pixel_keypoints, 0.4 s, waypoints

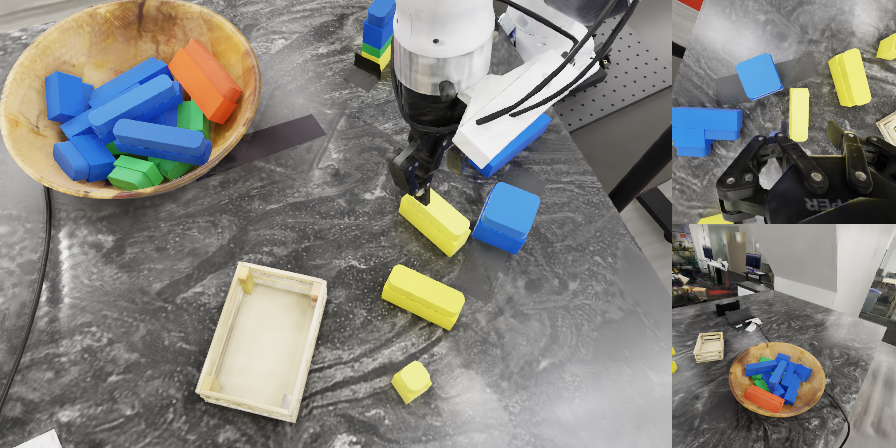R 124 -51 665, 14 57 81, -73 61 -31, 57. Camera 685, 0 -45 -89

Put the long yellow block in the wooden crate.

R599389593619455579578513579
